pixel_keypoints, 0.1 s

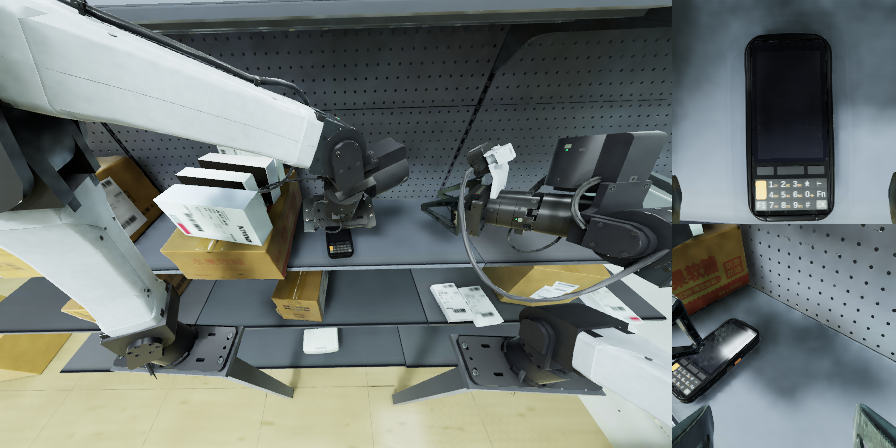R 203 -48 379, -63 -22 74, 73 -48 48, 65. L 4 -7 447, -4 25 97, 100 -7 6, 97. Camera 417, -2 -71 -70

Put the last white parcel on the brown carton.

done
